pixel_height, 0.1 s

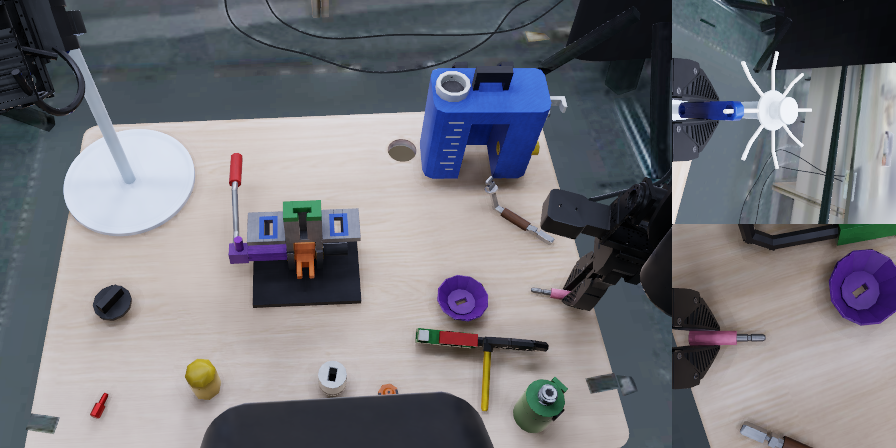R 349 888 442, -13 99 3, 25 0 97, 14. L -328 538 609, -22 64 73, 95 -2 31, 16. Camera 906, 0 84 54, 100 0 0

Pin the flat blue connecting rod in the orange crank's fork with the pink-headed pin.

R575294018500500500486 L052029374499500500484
